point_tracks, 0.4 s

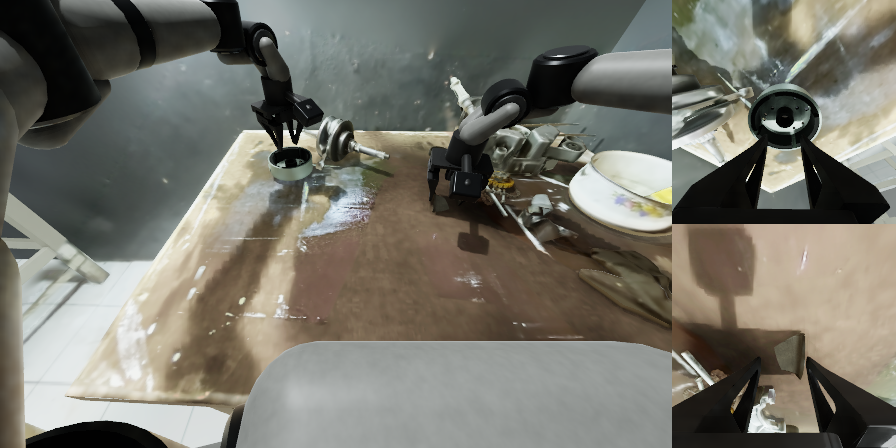R 231 -56 499, 2 70 71, -96 -19 21, 55. L -113 -187 546, 1 69 72, -70 52 -49, 41. Base. Camera 338, -1 -70 -71
0: (467.4, 143.6, 0.414)
1: (464.9, 200.4, 0.491)
2: (427.3, 194.5, 0.507)
10: (277.3, 84.7, 0.459)
11: (276.1, 147.7, 0.531)
12: (297.3, 138.4, 0.561)
base: (0.000, 0.000, 0.000)

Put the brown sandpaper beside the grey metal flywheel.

0: (466.1, 147.4, 0.418)
1: (463.8, 203.0, 0.496)
2: (426.6, 197.1, 0.511)
10: (277.3, 84.6, 0.459)
11: (276.0, 147.7, 0.531)
12: (297.5, 138.3, 0.561)
